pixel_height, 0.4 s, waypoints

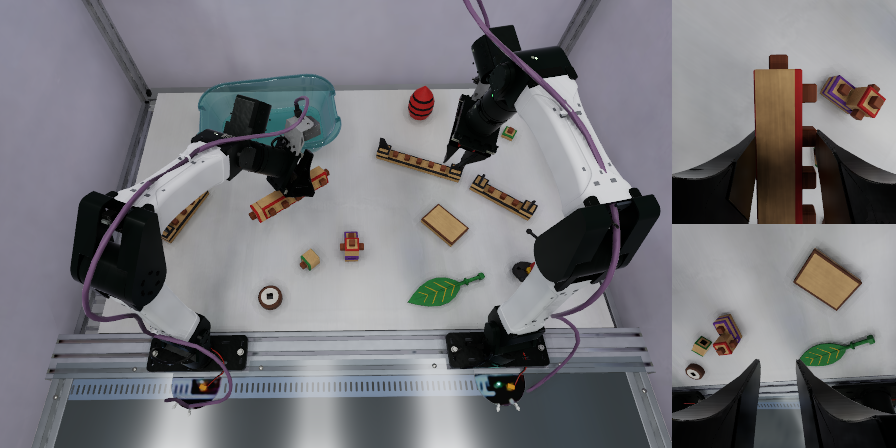R 225 634 488, -14 95 29, 94 21 -26, 27. L -73 730 489, 70 67 25, 54 -27 -80, 43. Camera 872, -1 88 48, 100 1 0

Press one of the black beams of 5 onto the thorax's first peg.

R479160202500510491499 L327182196476497485486
